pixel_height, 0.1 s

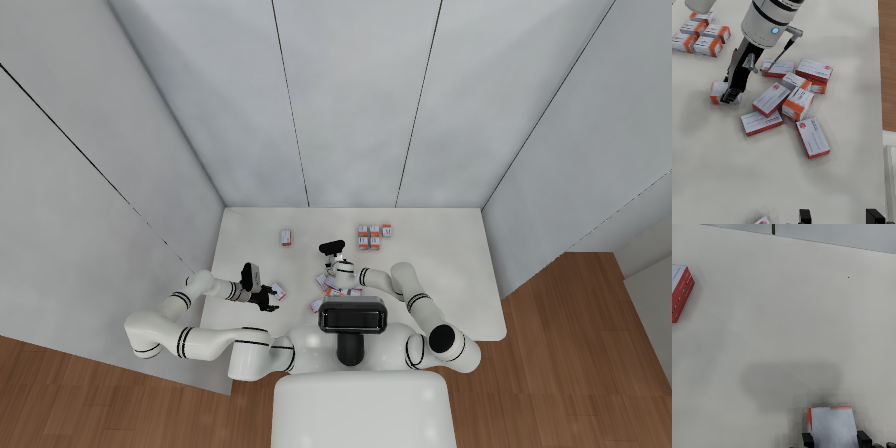R -35 1370 598, -12 86 49, 97 -1 25, 38. L -254 1238 398, 53 84 12, 21 0 -98, 49. Camera 1396, -2 87 50, 100 2 0

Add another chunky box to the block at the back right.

R335263031500500500483 L274300159500500500501
